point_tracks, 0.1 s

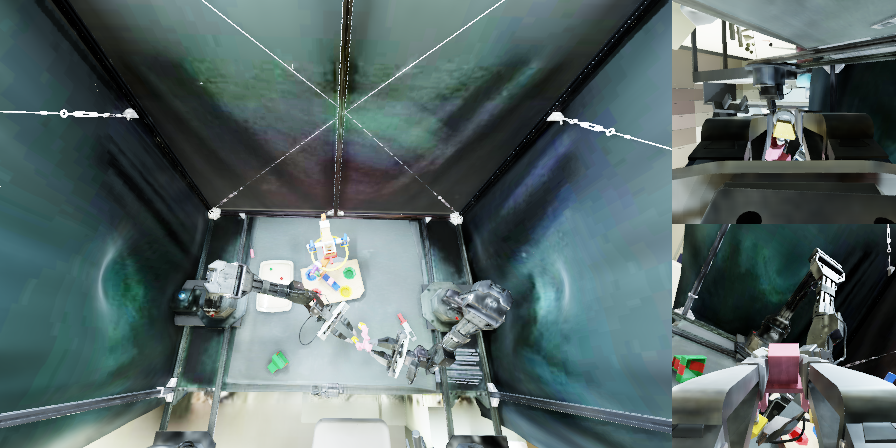R 112 404 930, -96 -25 -11, 26 -96 -8, 19. L 62 414 1019, 74 67 4, 62 -70 35, 16. Camera 1240, 2 -44 -90
0: (404.0, 354.0, 0.943)
1: (368.3, 352.1, 0.931)
2: (371.6, 341.0, 0.928)
10: (328.5, 316.7, 1.014)
11: (356.1, 334.3, 1.025)
12: (350.2, 342.8, 1.012)

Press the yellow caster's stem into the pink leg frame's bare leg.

0: (404.0, 353.9, 0.943)
1: (369.1, 349.3, 0.931)
2: (370.8, 343.7, 0.929)
10: (328.7, 317.6, 1.010)
11: (355.1, 337.3, 1.017)
12: (351.8, 342.0, 1.010)
